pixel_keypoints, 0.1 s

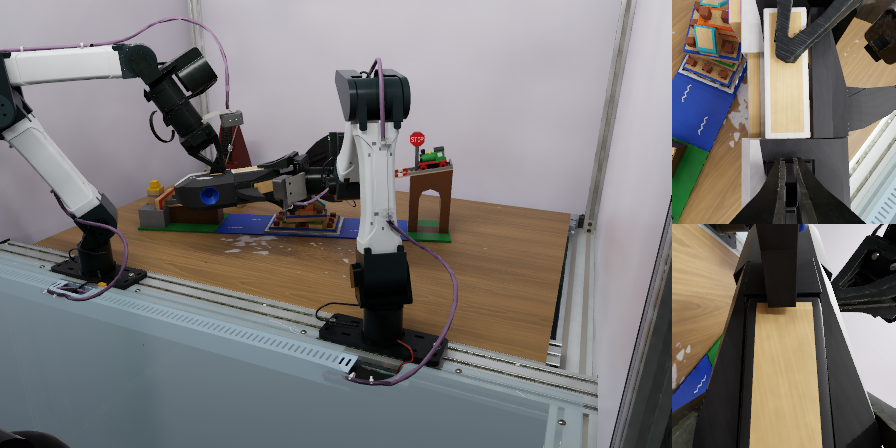R -147 -87 1156, -98 0 21, -7 -94 -33, 63. L -236 -119 1120, 51 75 42, 29 31 -90, 5. Camera 503, 0 -93 -37

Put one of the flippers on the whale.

R487439501433466500429417504 L347339500386412502385409497
